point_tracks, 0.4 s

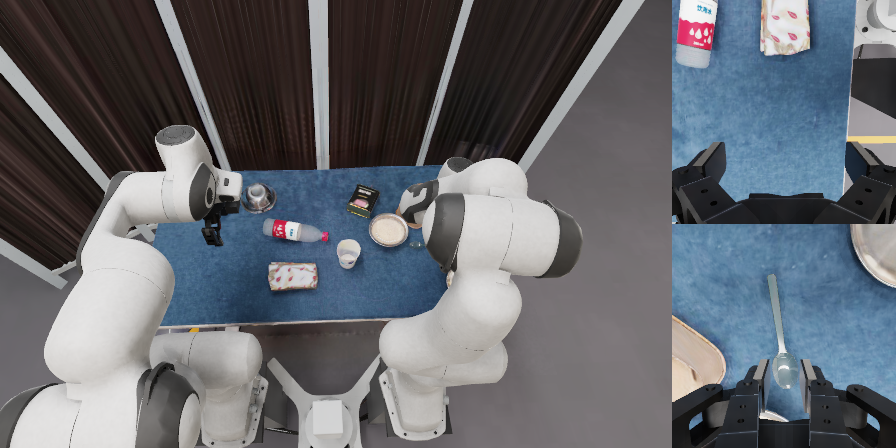R 311 24 1200, 0 52 85, -8 85 -52, 23. L -296 11 955, -1 53 85, 4 85 -53, 85. Camera 1139, 1 -52 -85
0: (441.0, 211.1, 1.097)
1: (431.7, 225.9, 1.211)
2: (432.4, 237.3, 1.188)
10: (208.0, 200.8, 0.854)
11: (218.7, 245.9, 0.927)
12: (223.8, 211.3, 0.983)

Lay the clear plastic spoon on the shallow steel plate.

0: (440.9, 214.5, 1.119)
1: (430.8, 228.9, 1.233)
2: (433.1, 240.1, 1.210)
